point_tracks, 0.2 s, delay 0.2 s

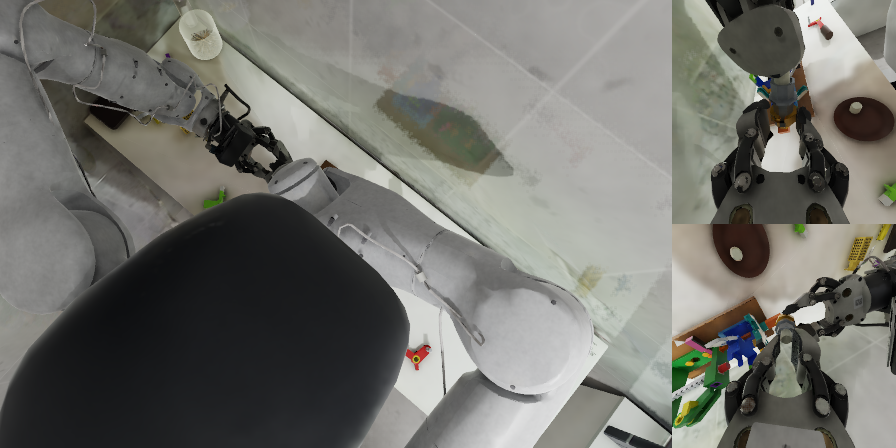R -93 -78 872, -24 -19 95, -53 -79 -29, 15. L -106 -104 925, 80 57 18, -60 75 28, 34. Camera 994, 0 -18 -98
0: (295.5, 188.7, 0.758)
1: (290.2, 188.8, 0.877)
2: (279.3, 173.0, 0.867)
10: (228.5, 132.3, 0.903)
11: (273.3, 180.8, 0.933)
12: (289.0, 158.9, 0.918)

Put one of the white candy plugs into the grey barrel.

0: (295.7, 188.1, 0.761)
1: (290.0, 188.0, 0.880)
2: (279.7, 173.2, 0.871)
10: (228.5, 132.3, 0.903)
11: (278.1, 174.1, 0.928)
12: (284.1, 165.8, 0.923)
